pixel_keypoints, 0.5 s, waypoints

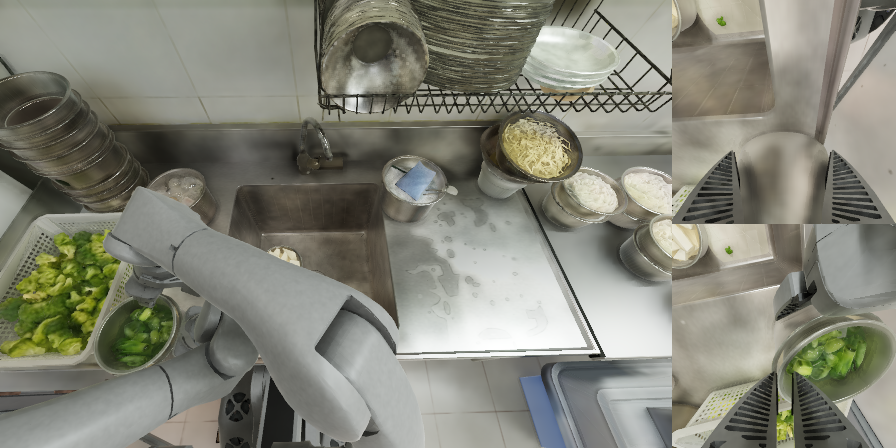R -422 169 618, -52 50 69, -13 76 -64, 19. L -379 282 663, -62 36 69, -6 86 -50, 118. Camera 755, 1 -51 -86

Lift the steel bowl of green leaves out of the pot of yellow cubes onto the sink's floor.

R322582510322603499317615518 L360664501337714504357630498
